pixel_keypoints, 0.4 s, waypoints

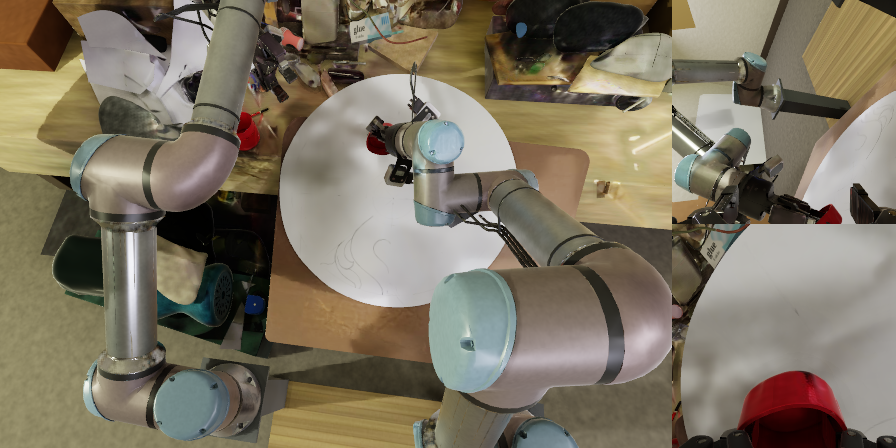R 111 -207 994, -26 -20 95, 74 59 33, 54. L -100 -287 868, 63 77 8, -29 14 95, 88. Camera 982, -7 -36 -93

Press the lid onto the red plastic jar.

R501370440468329417512343431 L418236500450317496459286504
